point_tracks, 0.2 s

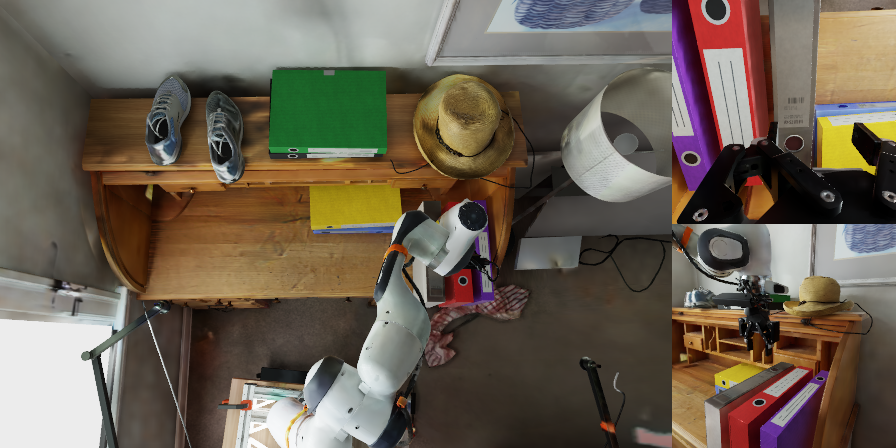R 293 47 1340, -3 19 98, -100 -5 -2, 74. Camera 1794, 0 -25 -97
0: (445.6, 232.9, 1.222)
1: (450.6, 240.4, 1.341)
2: (419.0, 239.0, 1.339)

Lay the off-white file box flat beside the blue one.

0: (445.0, 239.2, 1.255)
1: (451.3, 247.7, 1.371)
2: (420.2, 247.5, 1.371)
